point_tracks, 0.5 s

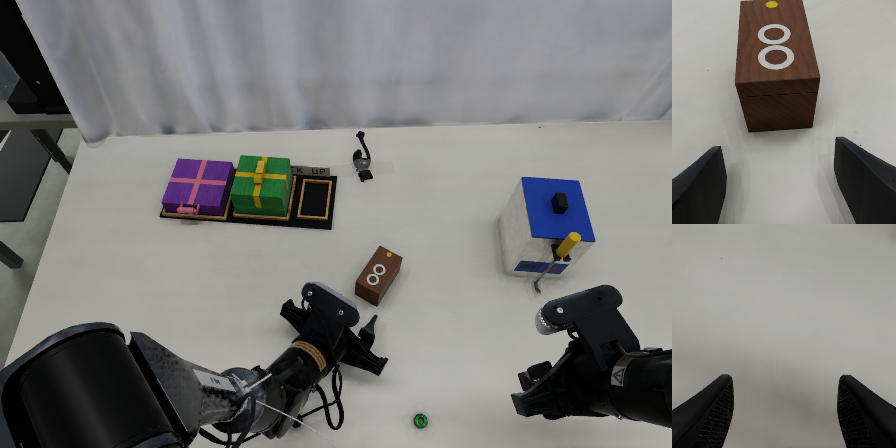R 252 175 511, -9 26 96, 96 -23 15, 55. L 27 135 668, 45 -29 84, 84 44 -30, 54. Camera 655, 0 -56 -83
0: (627.4, 383.8, 0.395)
1: (523.1, 383.1, 0.505)
2: (580.0, 365.1, 0.517)
10: (314.4, 355.3, 0.567)
11: (374.7, 325.2, 0.657)
12: (333.0, 300.6, 0.680)

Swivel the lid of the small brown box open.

0: (627.4, 384.0, 0.395)
1: (522.8, 383.4, 0.505)
2: (580.3, 365.3, 0.517)
10: (318.1, 351.2, 0.563)
11: (379.5, 318.9, 0.651)
12: (336.5, 293.7, 0.673)
